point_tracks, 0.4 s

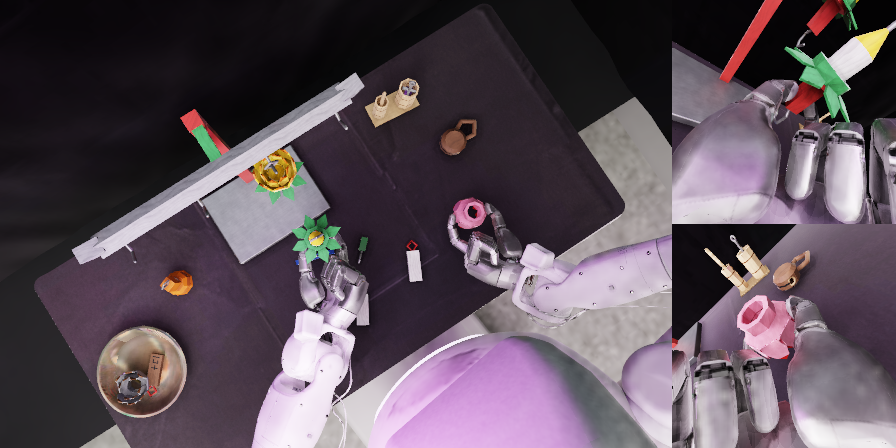R 278 -22 972, -30 -95 7, 94 -30 -16, 58, tips -59 -60 198, -56 -132 199, -27 -77 97, -7 -80 91, 11 -88 81. L -37 27 862, -43 -89 -18, 89 -45 7, 14, tips -45 84 190, -45 107 191, -27 77 97, -6 80 92, 12 87 83. Camera 1045, 0 -8 -100
0: (491.1, 269.9, 0.964)
1: (453.7, 219.3, 0.979)
2: (491.2, 207.6, 0.966)
3: (-0.059, -0.060, 0.198)
4: (-0.056, -0.132, 0.199)
5: (-0.027, -0.077, 0.097)
6: (-0.007, -0.080, 0.091)
7: (0.011, -0.088, 0.081)
10: (343.8, 295.8, 0.883)
11: (323.9, 234.6, 0.863)
12: (307.0, 243.0, 0.860)
13: (-0.045, 0.084, 0.190)
14: (-0.045, 0.107, 0.191)
15: (-0.027, 0.077, 0.097)
16: (-0.006, 0.080, 0.092)
17: (0.012, 0.087, 0.083)

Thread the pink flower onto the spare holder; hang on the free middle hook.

0: (489.4, 269.2, 0.962)
1: (455.5, 217.8, 0.972)
2: (482.7, 208.4, 0.963)
10: (343.8, 295.8, 0.883)
11: (320.4, 236.3, 0.862)
12: (310.5, 241.3, 0.861)
13: (-0.045, 0.083, 0.190)
14: (-0.045, 0.106, 0.191)
